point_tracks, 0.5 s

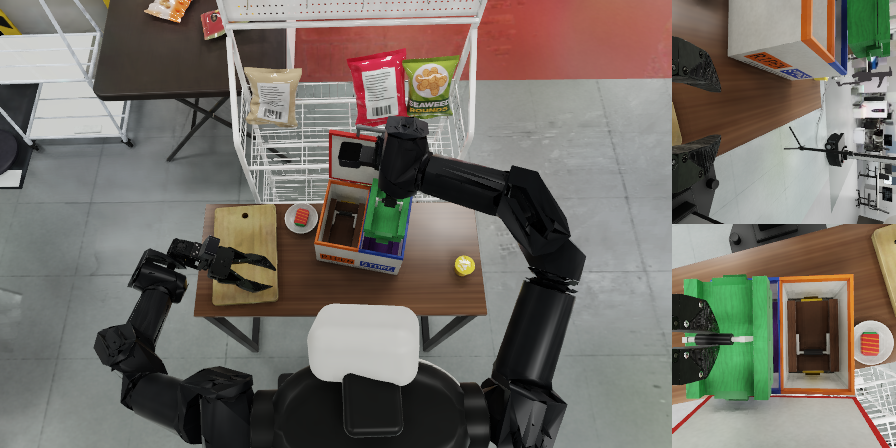R 134 -58 1159, 2 36 93, 20 -91 35, 13. L -176 147 1279, 90 31 31, -19 91 -37, 47. Camera 1347, -1 -38 -93
0: (395.1, 178.2, 1.047)
1: (389.2, 206.3, 1.153)
2: (391.3, 194.4, 1.165)
10: (228.6, 265.3, 1.243)
11: (268.3, 289.6, 1.267)
12: (274.2, 266.2, 1.292)

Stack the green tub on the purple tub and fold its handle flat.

0: (393.4, 188.7, 1.095)
1: (388.5, 213.2, 1.202)
2: (389.7, 206.2, 1.209)
10: (228.6, 265.3, 1.242)
11: (268.3, 289.8, 1.267)
12: (274.3, 266.1, 1.292)
